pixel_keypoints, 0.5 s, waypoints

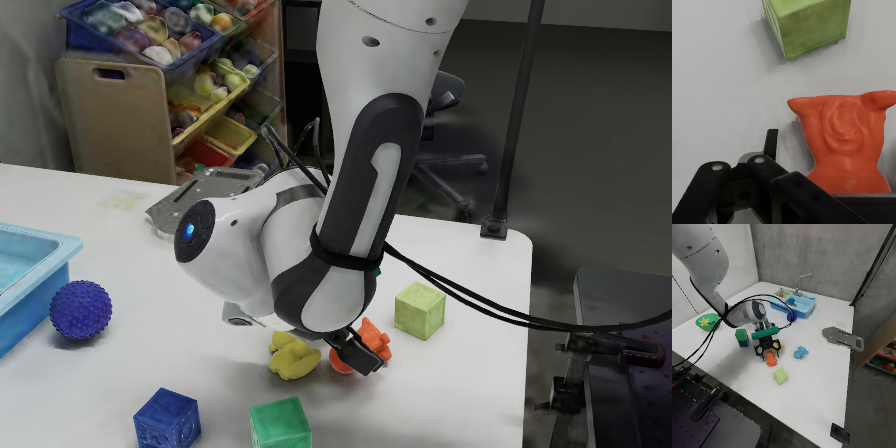R 36 165 948, 53 46 71, 49 52 -70, 80. Camera 644, 0 -86 -50

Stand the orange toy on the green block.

R478631497507646499546718495
